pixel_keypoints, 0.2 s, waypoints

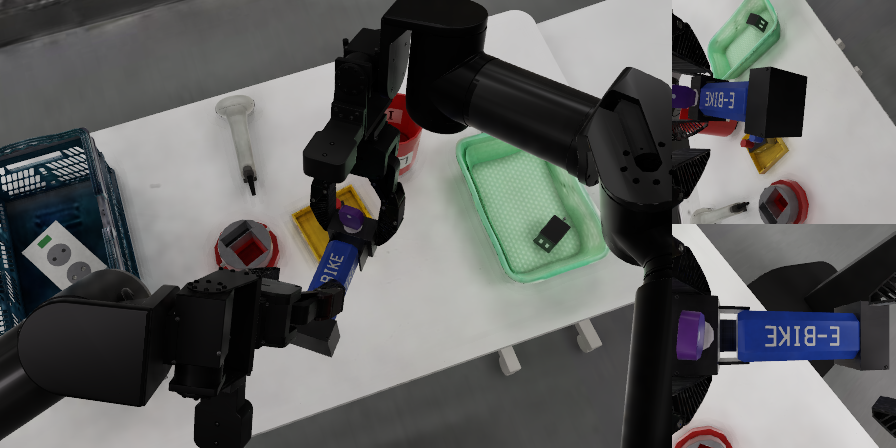R 26 6 969, -3 77 64, -93 -26 27, 61. L -39 71 854, 30 -10 95, -94 -17 28, 65. Camera 1166, 0 -36 -93

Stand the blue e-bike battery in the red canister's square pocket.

R524396500533513506505501495 L433634503439584502507613502
